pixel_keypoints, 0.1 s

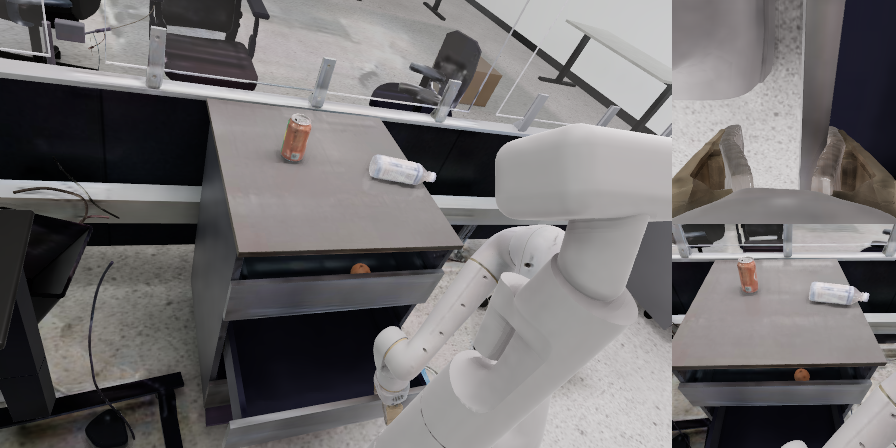R 133 499 1201, -7 76 65, -30 -64 71, 63. Camera 700, 29 -71 -64

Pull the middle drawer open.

R557735494555790496545752492
